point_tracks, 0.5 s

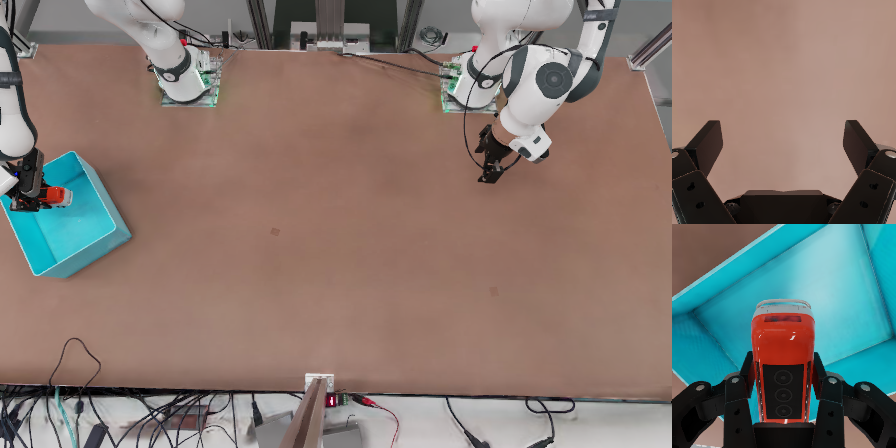R -809 -73 947, -3 30 95, 12 95 -29, 51. L 409 -164 968, -1 31 95, -3 95 -31, 87. Camera 1031, 1 -32 -95
0: (8.6, 179.6, 0.832)
1: (48.3, 186.1, 0.957)
2: (45.1, 209.5, 0.937)
10: (498.4, 144.2, 0.854)
11: (480.9, 183.9, 0.952)
12: (477.0, 150.3, 0.985)

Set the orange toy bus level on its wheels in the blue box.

0: (3.5, 183.0, 0.828)
1: (43.9, 196.8, 0.947)
2: (42.5, 206.8, 0.937)
10: (498.4, 144.3, 0.854)
11: (481.0, 183.9, 0.952)
12: (477.0, 150.3, 0.985)
